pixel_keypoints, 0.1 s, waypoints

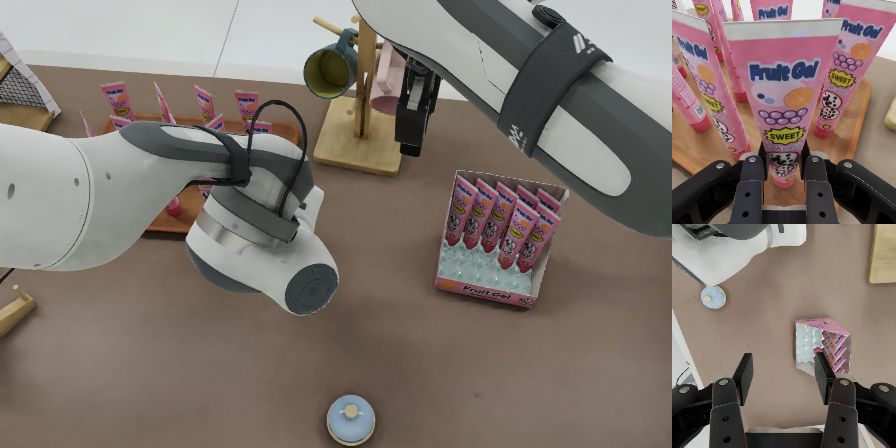R 86 -101 645, 0 57 82, 28 -79 55, 55. L -148 -48 995, -35 -36 87, 91 -35 22, 27. Camera 851, -1 -57 -82

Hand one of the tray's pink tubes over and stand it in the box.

R593228509573390519586341497 L434482453420442456408447461
